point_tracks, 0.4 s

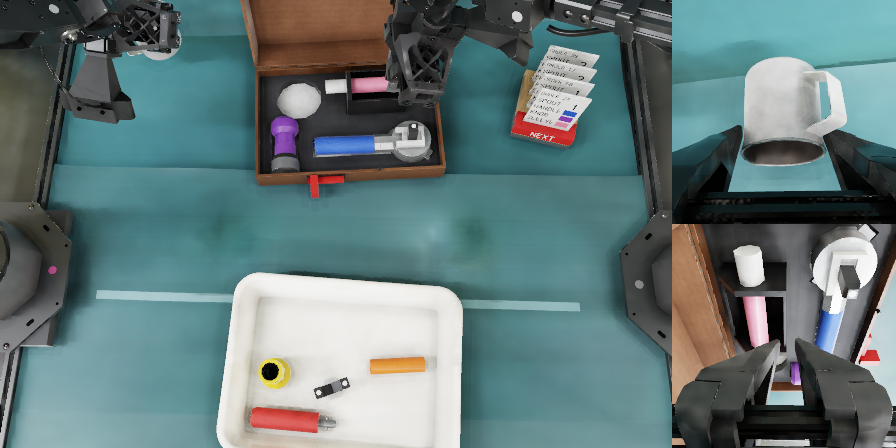R 76 -189 771, -23 30 93, 4 95 -30, 11. L -265 -277 823, 14 -27 95, -98 -16 9, 60. Camera 792, -2 -30 -95
0: (429.3, 23.0, 0.659)
1: (393.7, 68.7, 0.775)
2: (395.4, 89.9, 0.766)
10: (102.3, 20.2, 0.708)
11: (119.2, 21.8, 0.827)
12: (173.9, 29.3, 0.819)

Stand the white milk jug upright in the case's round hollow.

0: (429.0, 22.8, 0.659)
1: (393.6, 68.8, 0.775)
2: (395.3, 89.6, 0.766)
10: (140.4, 33.1, 0.644)
11: (180.8, 39.7, 0.762)
12: (207.5, 46.9, 0.754)
